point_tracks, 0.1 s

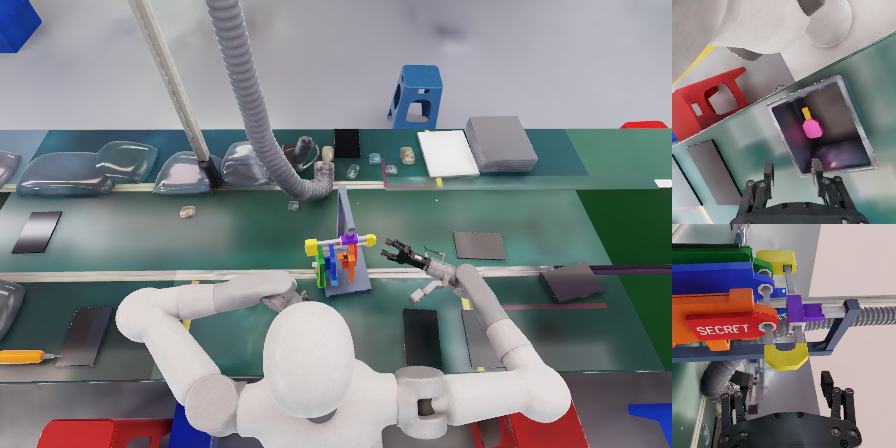R 164 77 1123, -91 -38 16, 6 -50 -86, 70. L -51 353 1088, 36 70 62, -81 -9 58, 39. Camera 1244, 2 -55 -84
0: (423.9, 263.5, 1.104)
1: (385.4, 254.3, 1.162)
2: (390.6, 241.7, 1.085)
10: (302.8, 318.6, 1.013)
11: (311.7, 336.7, 1.105)
12: (326.9, 342.1, 1.071)

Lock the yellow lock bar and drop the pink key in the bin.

done
